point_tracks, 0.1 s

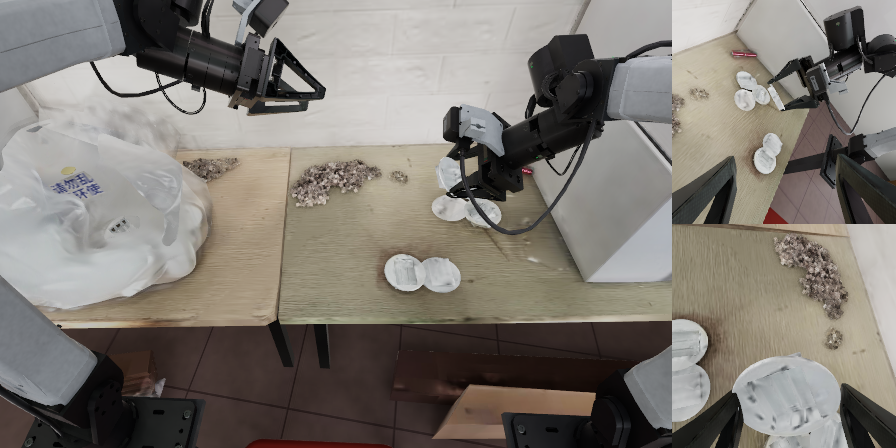R 186 -78 597, -60 26 76, 12 -91 41, 66. L -39 -164 493, 91 20 38, 37 8 -93, 68. Camera 552, -2 -62 -78
0: (531.3, 140.7, 0.506)
1: (455.9, 197.8, 0.580)
2: (455.4, 150.8, 0.614)
10: (209.2, 63.5, 0.448)
11: (316.2, 88.0, 0.452)
12: (296.1, 103.5, 0.533)

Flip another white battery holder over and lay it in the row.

0: (538.4, 133.6, 0.484)
1: (443.1, 171.9, 0.541)
2: (446.0, 124.3, 0.560)
10: (262.3, 69.6, 0.488)
11: (357.7, 81.4, 0.453)
12: (351.5, 96.1, 0.540)
